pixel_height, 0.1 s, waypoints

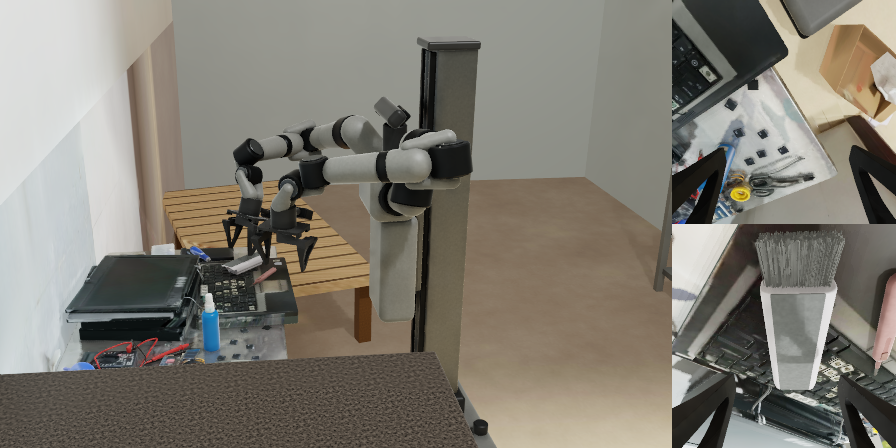R -250 761 1903, -23 94 -25, 76 1 -65, 71. L -115 681 1611, 0 100 1, 91 0 -40, 89. Base. Camera 855, 0 34 94, 100 0 0

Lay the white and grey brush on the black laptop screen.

R241250086500500500500 L285263174500500501499 B500500500
